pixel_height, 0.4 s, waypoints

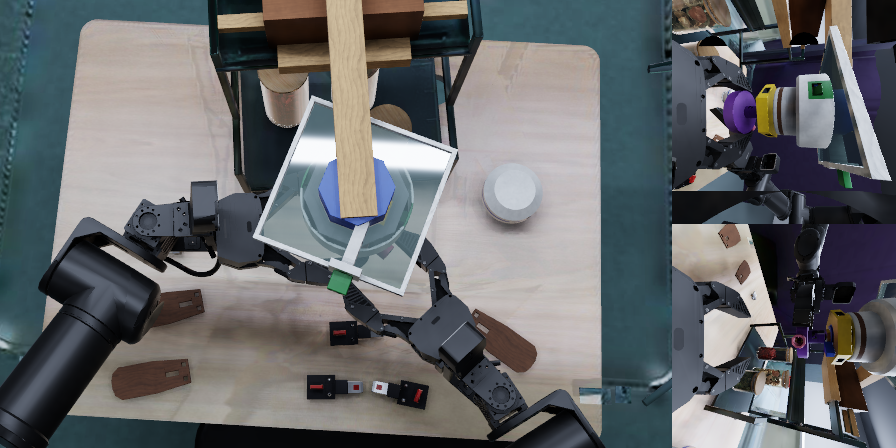R 37 1086 182, -66 21 72, 74 0 68, 79. L 33 971 198, 99 10 9, 9 0 -100, 80. Camera 1206, 0 98 20, 100 0 0

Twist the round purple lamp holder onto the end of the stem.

R365253120500500500501 L364223234500513500485
